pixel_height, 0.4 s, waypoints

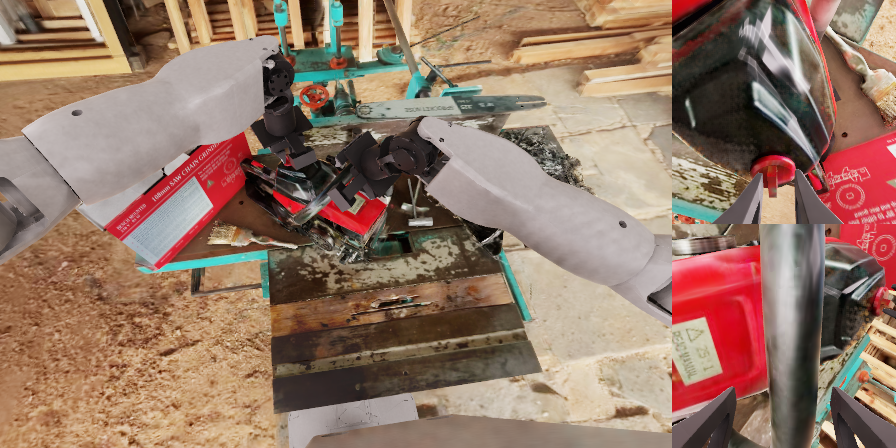R 27 539 405, -44 82 36, -63 -57 53, 59. L -106 551 463, 0 100 0, -86 0 -51, 19. Base. Head -8 61. Camera 788, 0 88 48, 100 0 0

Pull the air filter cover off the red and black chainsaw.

R349173252501500501441 L288156237500500499481 B500500500 E500501
